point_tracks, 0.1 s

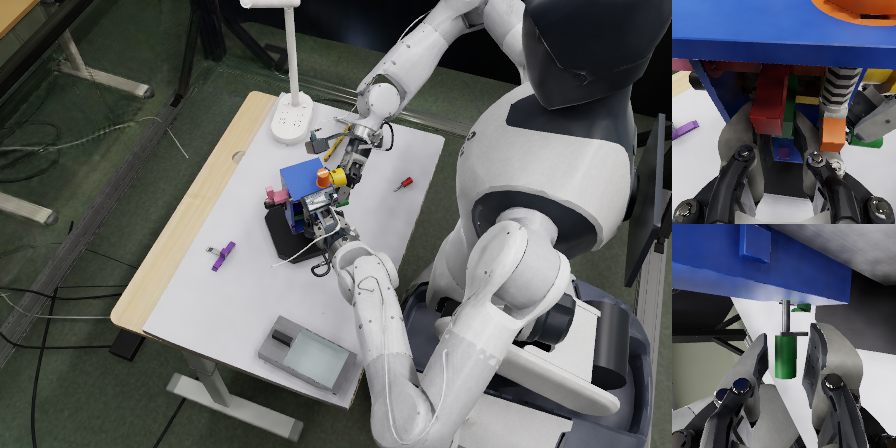R 4 -57 1363, -38 92 2, -30 -14 94, 26. L -53 -38 1283, -46 -60 65, 88 -40 26, 14. Camera 1244, 0 -54 -84
0: (357.7, 151.7, 1.361)
1: (340.8, 200.5, 1.341)
2: (334.9, 198.5, 1.384)
10: (337.4, 240.7, 1.204)
11: (318.8, 203.8, 1.287)
12: (304.9, 209.9, 1.278)

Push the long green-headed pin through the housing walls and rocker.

0: (358.6, 152.3, 1.361)
1: (342.0, 201.2, 1.341)
2: (335.9, 199.2, 1.385)
10: (338.5, 240.5, 1.205)
11: (319.8, 203.8, 1.288)
12: (306.8, 209.5, 1.280)
